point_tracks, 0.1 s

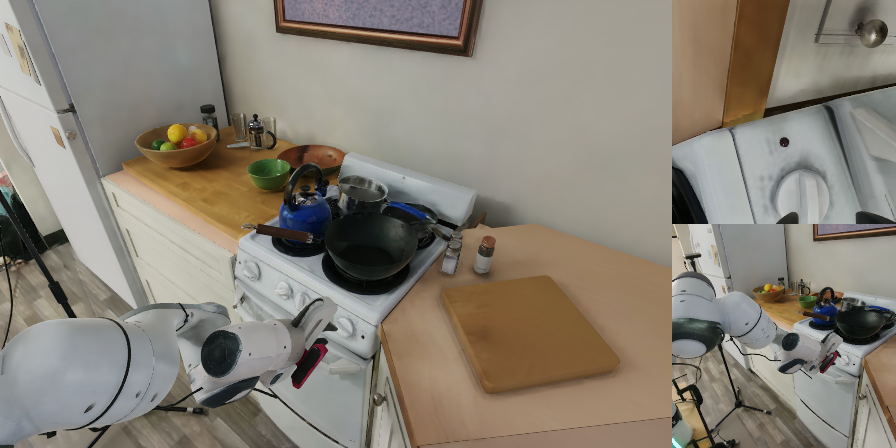R -18 253 851, 48 17 86, -57 81 16, 39. Camera 688, 0 -83 -56
0: (298.3, 340.0, 0.748)
1: (335.4, 325.1, 0.847)
2: (320.8, 344.6, 0.856)

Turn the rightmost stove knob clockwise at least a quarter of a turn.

0: (296.2, 339.5, 0.743)
1: (334.1, 324.3, 0.842)
2: (318.9, 344.3, 0.852)
